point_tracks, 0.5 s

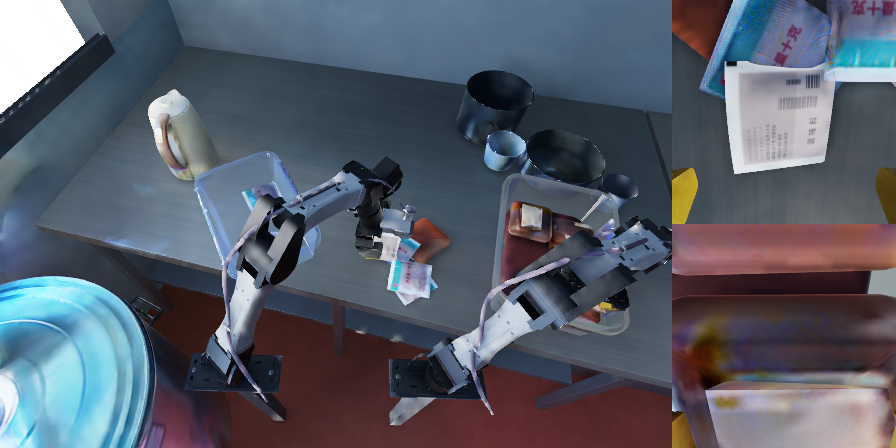R 554 168 843, 3 56 83, 94 26 -21, 83. L 109 30 954, 27 52 81, -20 86 -48, 93. Camera 890, -1 -56 -83
0: (608.3, 273.6, 0.744)
1: (553.8, 290.6, 0.854)
2: (602.1, 304.0, 0.832)
10: (369.1, 210.4, 0.856)
11: (374.6, 255.1, 0.927)
12: (381.1, 217.3, 0.981)

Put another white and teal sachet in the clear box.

0: (626.6, 261.7, 0.695)
1: (566.1, 280.7, 0.806)
2: (617.6, 294.5, 0.785)
10: (369.1, 210.4, 0.856)
11: (374.6, 255.3, 0.927)
12: (381.1, 217.1, 0.981)
